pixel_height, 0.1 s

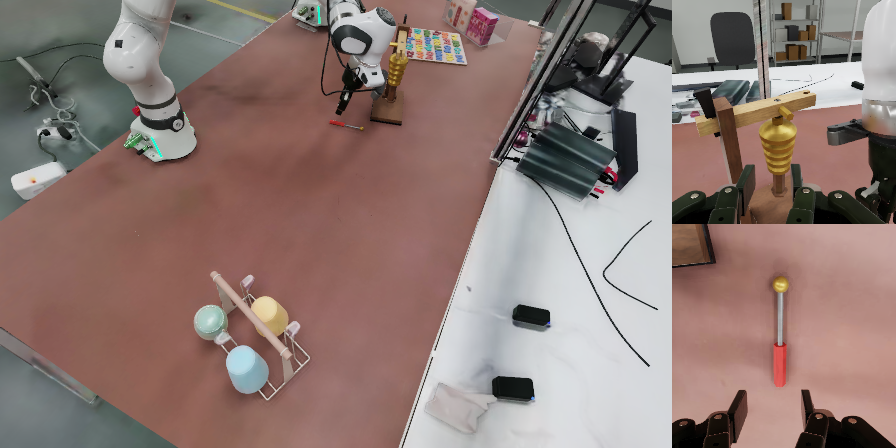R 71 780 1093, -26 96 12, -23 6 -97, 49. L 134 579 1284, 72 34 -61, -64 0 -77, 36. Camera 859, 6 80 59, 100 -7 0

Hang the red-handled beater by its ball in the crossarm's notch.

R343109075493504504501 L363025279500500500499
